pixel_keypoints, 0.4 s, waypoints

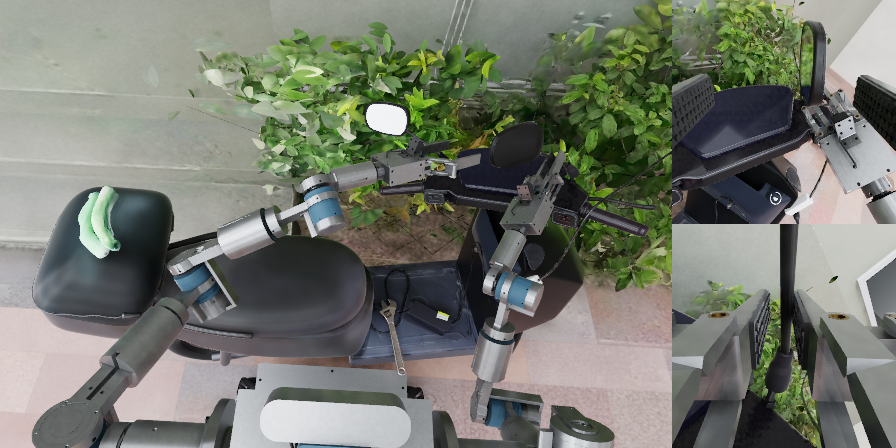R 518 -155 1024, 54 -78 33, 52 0 -86, 16. L 283 -160 952, 90 -24 35, 43 43 -79, 92. Camera 1984, 2 -46 -89

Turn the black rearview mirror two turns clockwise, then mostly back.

R698460500712403496724401502 L590413492655410483623386487
